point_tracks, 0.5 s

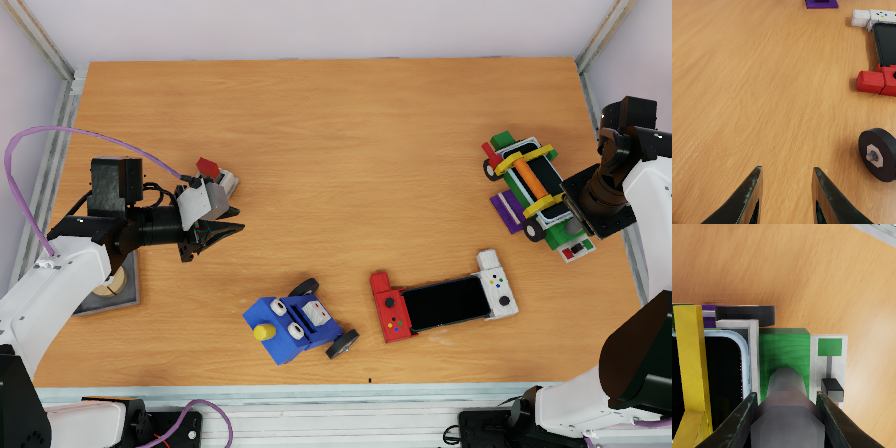R 406 -10 789, 21 30 93, 42 83 -36, 30. L -162 -6 773, 81 -7 58, 34 86 -38, 26. Camera 863, 1 -40 -92
0: (607.5, 191.7, 0.677)
1: (575.3, 205.6, 0.798)
2: (593.7, 230.9, 0.780)
10: (157.7, 225.6, 0.704)
11: (238.3, 232.7, 0.765)
12: (230.9, 208.3, 0.782)

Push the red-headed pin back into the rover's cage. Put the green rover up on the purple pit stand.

0: (600.8, 195.8, 0.692)
1: (573.5, 212.0, 0.810)
2: (586.3, 230.0, 0.797)
10: (157.6, 225.4, 0.704)
11: (238.3, 232.7, 0.764)
12: (230.9, 208.0, 0.782)
